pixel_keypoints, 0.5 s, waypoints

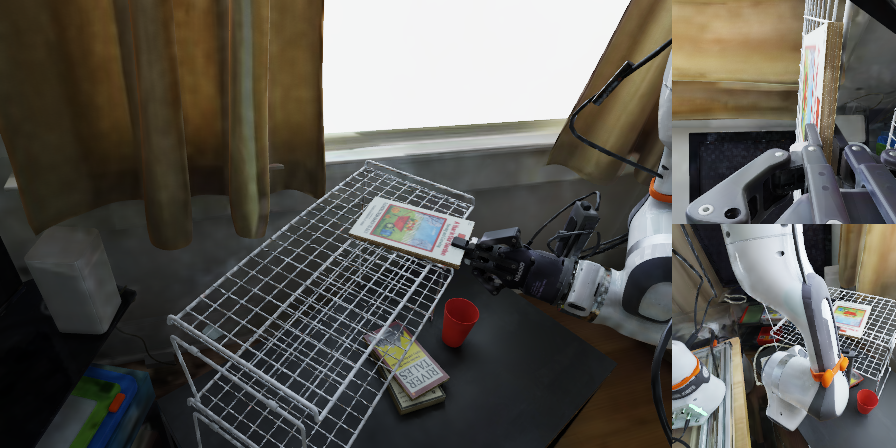R 207 38 755, -88 -32 35, -5 79 61, 12. Camera 869, 7 -79 -61

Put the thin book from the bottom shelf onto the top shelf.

R693573501624515492617555514
